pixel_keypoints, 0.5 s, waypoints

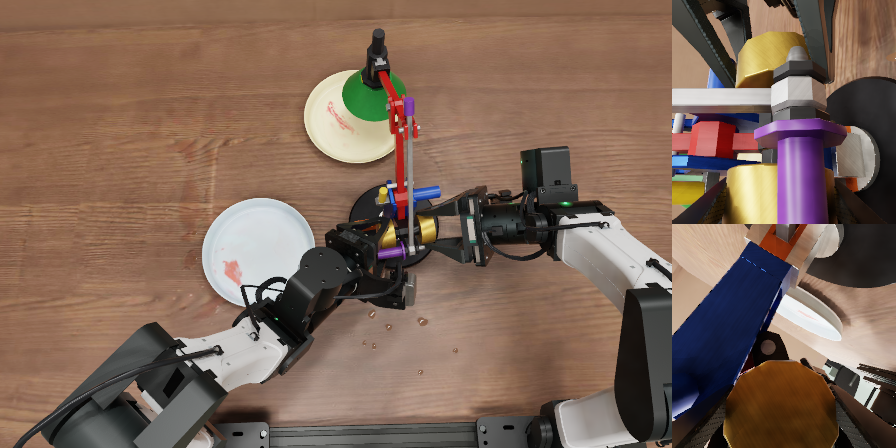R 132 6 842, -89 5 45, 17 96 21, 44. L 68 15 841, 62 -54 57, 7 76 65, 44. Camera 917, -1 -32 -95

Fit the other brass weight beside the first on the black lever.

R673500501585468498592546502 L495590501546523484545508517
